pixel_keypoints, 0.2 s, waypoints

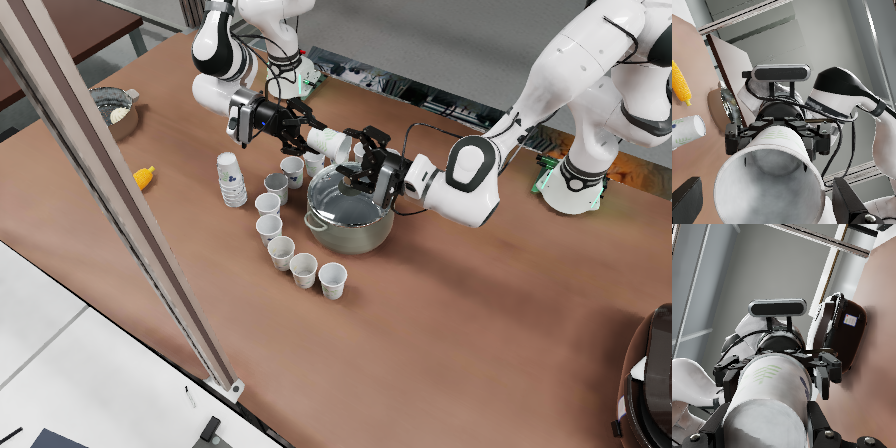R -37 -196 1053, 85 42 -32, -18 80 58, 56. L 11 -171 1037, -85 -42 32, 18 -80 -57, 89. Camera 1090, -1 -61 -80

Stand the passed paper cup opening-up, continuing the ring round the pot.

R442347500486363511482385489 L550417500508353498500421502
